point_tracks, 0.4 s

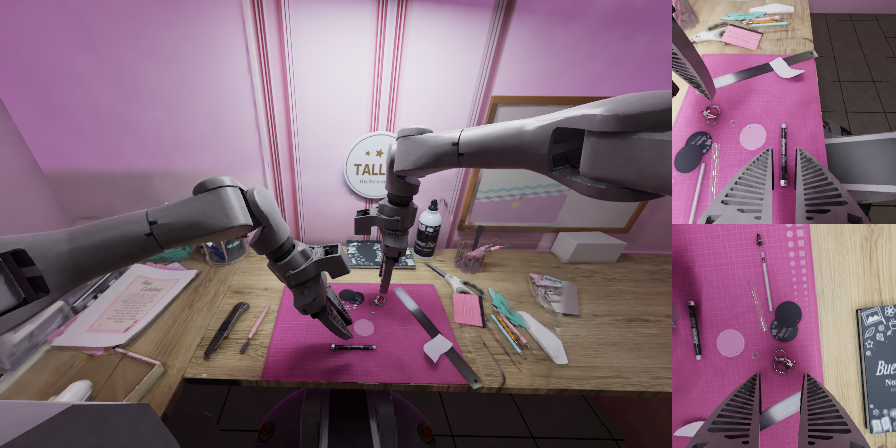R 128 154 734, -5 86 51, 13 -50 86, 55. L 23 231 605, 50 75 43, -1 50 -86, 29. Base. Camera 584, 0 -86 -51
0: (390.2, 244.4, 0.672)
1: (383.7, 290.6, 0.702)
2: (383.0, 271.7, 0.766)
10: (318.0, 292.9, 0.554)
11: (346.7, 336.9, 0.584)
12: (346.3, 318.6, 0.626)
base: (0.000, 0.000, 0.000)

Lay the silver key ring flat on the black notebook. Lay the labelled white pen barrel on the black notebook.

0: (387.9, 256.0, 0.692)
1: (381.4, 299.9, 0.723)
2: (381.1, 281.7, 0.784)
10: (323.0, 304.6, 0.573)
11: (350.5, 346.7, 0.604)
12: (349.8, 328.0, 0.647)
